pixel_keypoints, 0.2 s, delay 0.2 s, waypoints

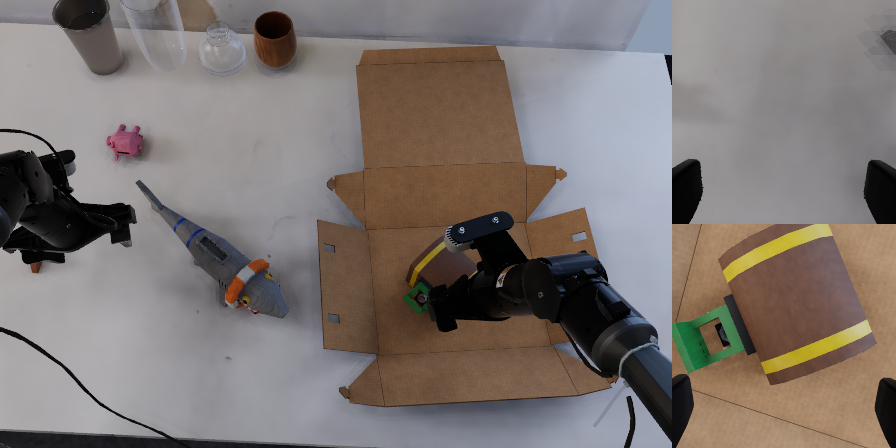R 176 96 801, -20 18 96, 94 -25 24, 96. L -339 29 843, 3 34 94, 97 -24 6, 87. Camera 857, 2 -44 -90

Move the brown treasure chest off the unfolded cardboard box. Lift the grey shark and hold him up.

R699605511612641502677569513 L289474484355494493283558475
